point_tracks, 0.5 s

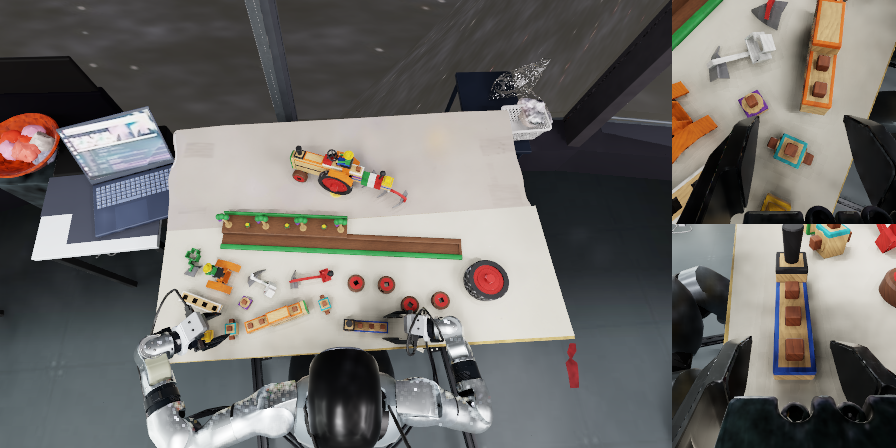R 142 288 951, -90 11 42, 6 -93 37, 54. L -294 260 873, 65 -10 75, 51 80 -33, 54. Camera 1031, -2 -37 -93
0: (430.6, 327.9, 0.901)
1: (386.8, 341.1, 0.937)
2: (386.9, 313.6, 0.965)
10: (174.2, 342.4, 0.783)
11: (227.2, 338.6, 0.861)
12: (215.8, 312.6, 0.885)

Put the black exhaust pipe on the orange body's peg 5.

0: (422.0, 327.8, 0.912)
1: (379.0, 340.8, 0.948)
2: (379.3, 313.8, 0.975)
10: (174.2, 342.3, 0.783)
11: (227.2, 338.3, 0.861)
12: (215.8, 312.6, 0.885)
